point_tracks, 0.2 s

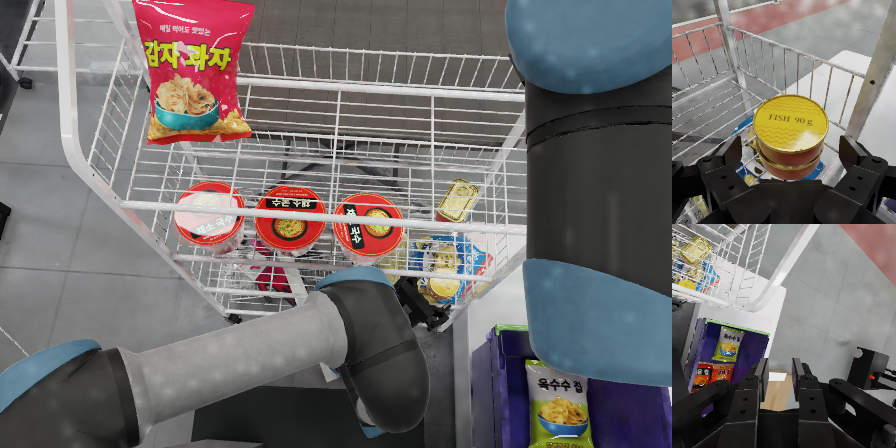R 269 -50 443, 55 15 82, 79 -42 -45, 22. L 244 163 1219, 68 -33 66, 63 72 -28, 84. Camera 756, 0 -36 -93
0: (626.4, 126.0, 0.344)
1: (611.5, 178.8, 0.452)
2: (661.3, 156.6, 0.433)
10: (406.6, 311.7, 1.140)
11: (449.5, 306.4, 1.204)
12: (420.5, 274.2, 1.234)

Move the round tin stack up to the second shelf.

0: (626.4, 126.1, 0.344)
1: (611.6, 178.8, 0.452)
2: (661.2, 156.7, 0.433)
10: (412.1, 306.5, 1.166)
11: (454.0, 302.6, 1.230)
12: (426.1, 270.6, 1.260)
